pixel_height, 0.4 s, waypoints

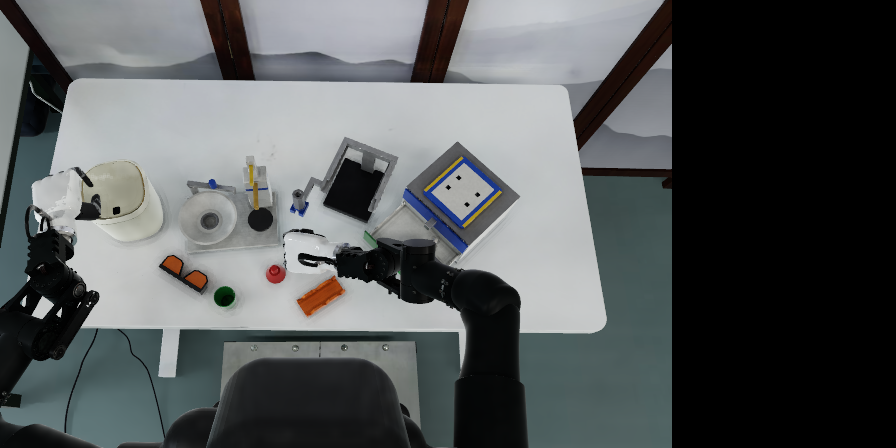R -48 1142 358, 0 100 0, -100 0 2, 28, tips -55 125 176, -62 176 194, -61 125 142, -81 131 131, -100 135 121. L -454 979 446, 33 77 55, -40 -41 82, 15, tips 44 113 194, 51 159 205, 49 121 147, 71 121 140, 92 120 134. Camera 1165, 1 93 36, 100 -1 0

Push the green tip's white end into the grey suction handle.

R307256054500500500505t500501500i500500500 L094190186500500500499t500500500i500500500
